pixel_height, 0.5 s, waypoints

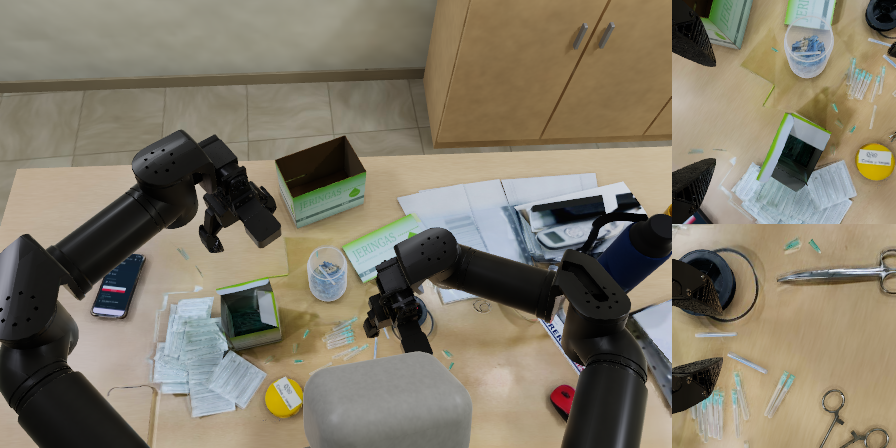R 100 1155 385, 0 100 1, -95 0 -32, 44. L -188 961 510, 0 100 0, -78 0 -63, 92. Camera 1196, -1 87 49, 100 1 0

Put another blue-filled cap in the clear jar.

R387331035499500500472 L244237235500500500499
